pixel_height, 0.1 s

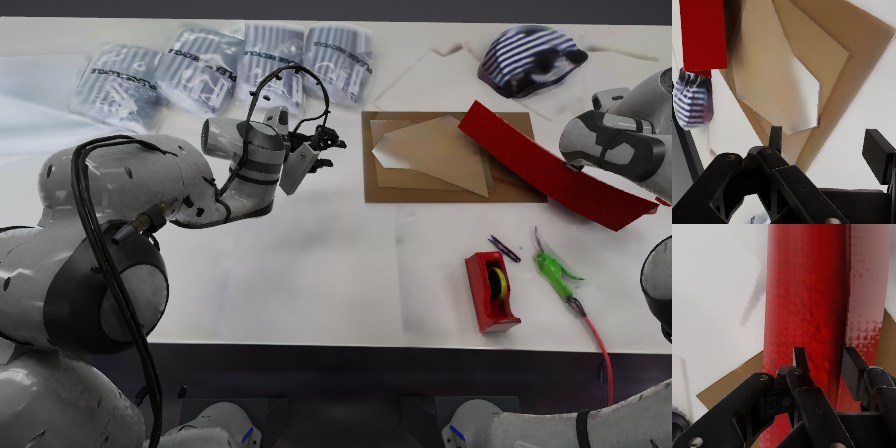R 626 747 495, 16 97 20, -64 26 -72, 32. L 1 744 508, 76 59 28, -51 80 -32, 64. Camera 902, 0 92 38, 100 0 0

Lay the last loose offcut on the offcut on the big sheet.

R558156157500485498468 L321160178500501501525
